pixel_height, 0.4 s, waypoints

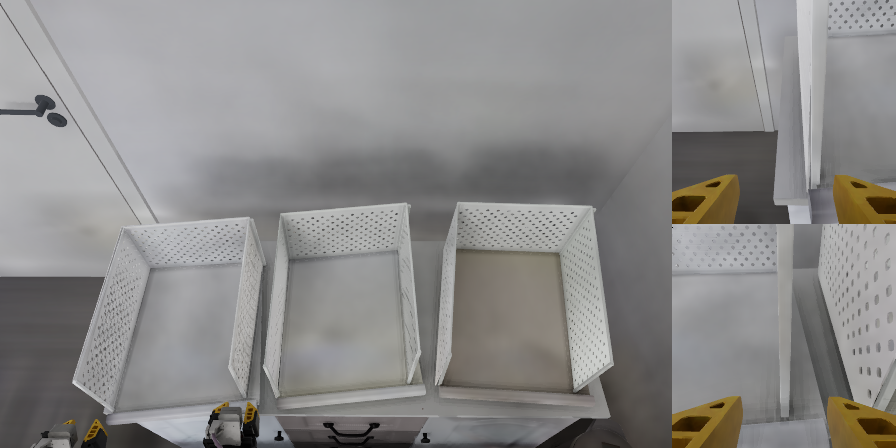R -245 1051 256, 0 23 97, 100 1 0, 42. L -569 1043 220, -4 26 96, 100 5 3, 46. Camera 1155, -2 82 58, 100 3 0

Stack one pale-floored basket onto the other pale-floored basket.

R241393075501499498501 L100406082501502494500
